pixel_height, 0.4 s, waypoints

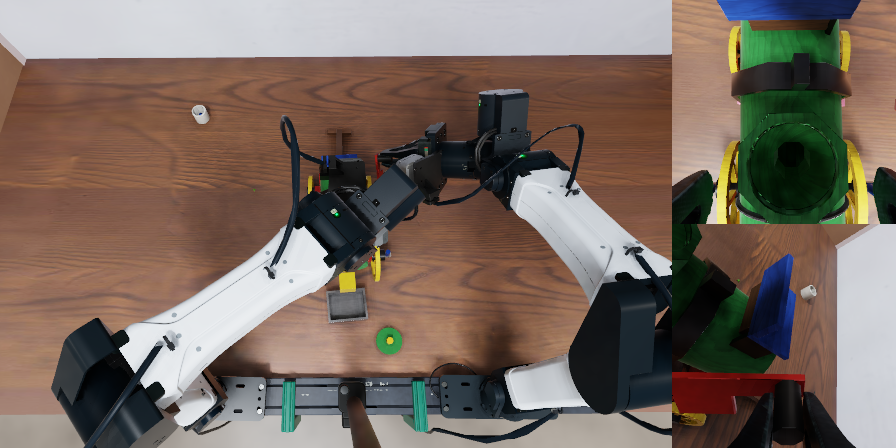R 87 585 325, -87 41 26, -14 -73 67, 11. L 11 605 229, -2 87 50, 100 0 5, 76. Camera 794, 0 94 34, 100 0 0

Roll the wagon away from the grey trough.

R390158208500500500489 L344216175500499500501
